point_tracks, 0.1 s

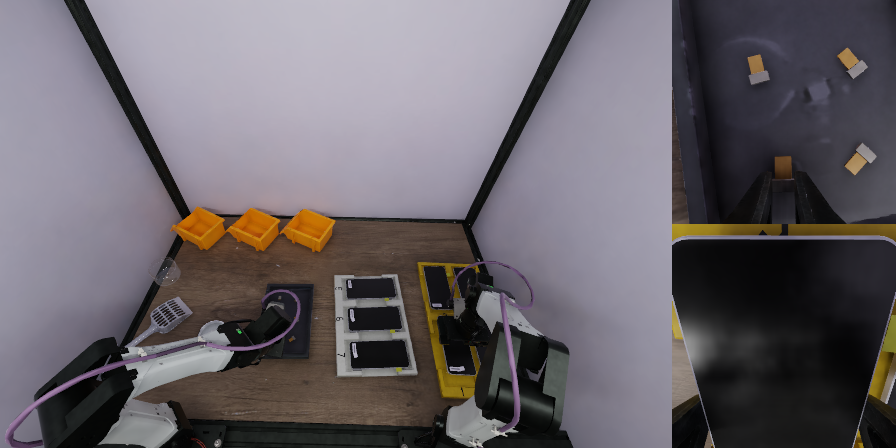R 340 333 816, -1 68 73, 100 4 -2, 76. L -178 322 822, 7 25 97, 99 13 -11, 11. Camera 859, 1 -69 -73
0: (470.8, 322.9, 0.728)
1: (438.8, 340.2, 0.817)
2: (472.9, 341.9, 0.815)
10: (260.1, 343.0, 0.706)
11: (279.1, 337.4, 0.821)
12: (268.6, 335.6, 0.824)

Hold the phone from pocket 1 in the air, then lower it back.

0: (460.5, 314.8, 0.708)
1: (435.9, 333.3, 0.797)
2: (456.1, 335.9, 0.793)
10: (257.1, 338.0, 0.691)
11: (278.1, 335.8, 0.802)
12: (269.2, 332.9, 0.807)
